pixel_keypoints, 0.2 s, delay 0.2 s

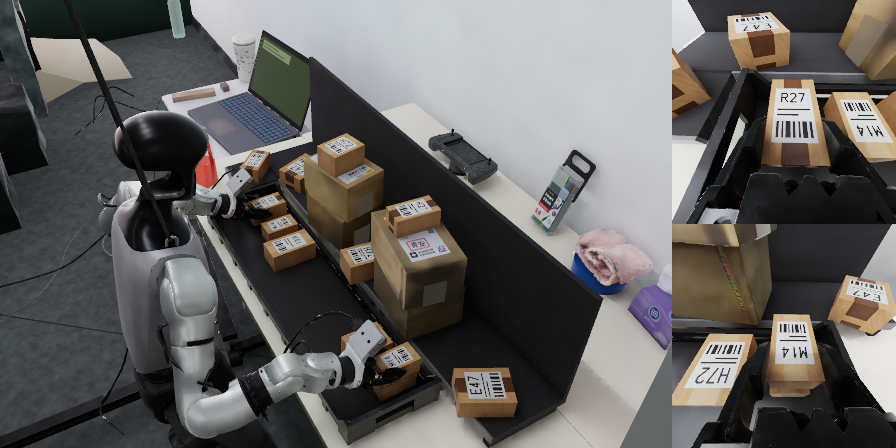R 103 249 1145, 82 0 58, 48 55 -68, 44. L -177 -38 1550, 79 8 61, 48 55 -69, 48. Camera 994, -1 -77 -64

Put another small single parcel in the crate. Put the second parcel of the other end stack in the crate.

R502722502547695499563726506 L383474503432490506422472501
